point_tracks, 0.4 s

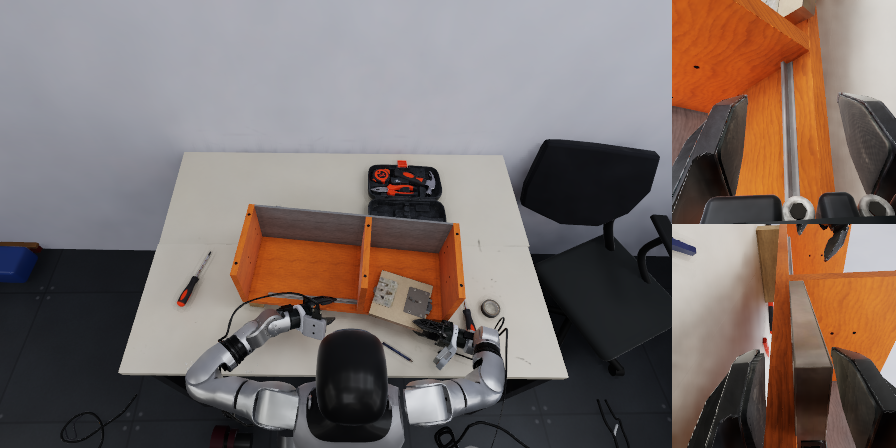R 213 270 1044, -95 -25 17, 0 -56 -83, 39. L -11 223 1024, 84 -9 53, -6 96 26, 49. Camera 1094, 2 -54 -84
0: (461.4, 339.2, 1.024)
1: (414.1, 329.3, 1.069)
2: (417.9, 321.5, 1.020)
10: (290.3, 319.8, 0.961)
11: (331.3, 321.5, 1.033)
12: (332.7, 297.4, 1.015)

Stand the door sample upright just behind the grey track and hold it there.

0: (461.3, 338.7, 1.021)
1: (415.4, 325.1, 1.049)
2: (416.8, 322.6, 1.032)
10: (290.3, 319.8, 0.961)
11: (331.3, 321.7, 1.033)
12: (332.7, 297.3, 1.015)
